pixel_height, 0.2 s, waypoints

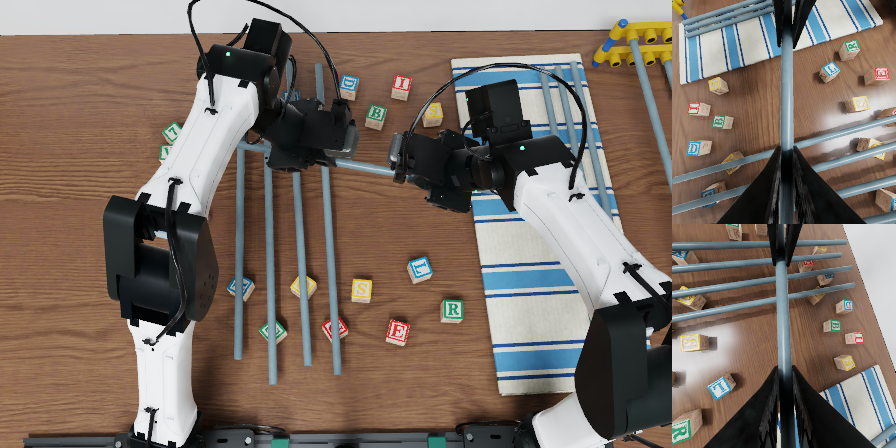R 118 772 367, -51 81 30, 20 -23 95, 14. L -11 771 395, 59 80 -6, -21 8 -97, 12. Camera 925, 0 94 35, 100 0 0

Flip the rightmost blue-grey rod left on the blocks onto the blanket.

R417177153500500500486 L330159154500500500488
